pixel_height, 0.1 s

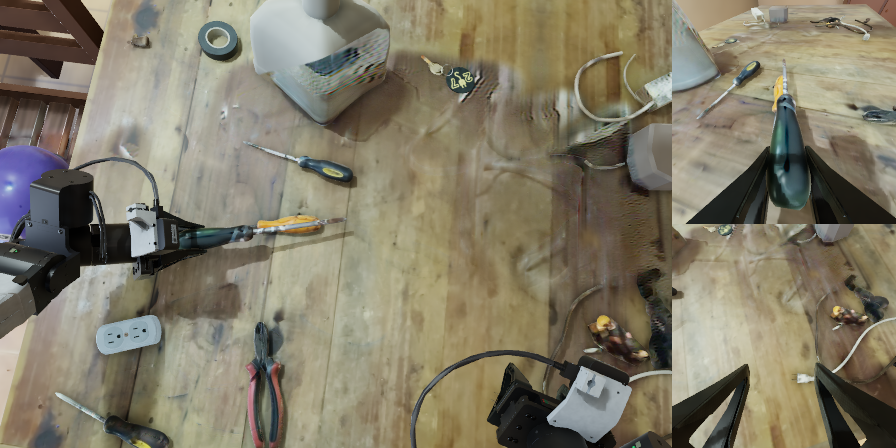R 272 571 -79, 22 80 56, 93 0 -37, 67. L -190 683 120, 85 50 15, 17 1 -99, 36. Camera 744, 4 98 21, 100 -4 0

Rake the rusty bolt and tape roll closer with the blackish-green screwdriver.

R537384172500500500501 L169217094511490498464
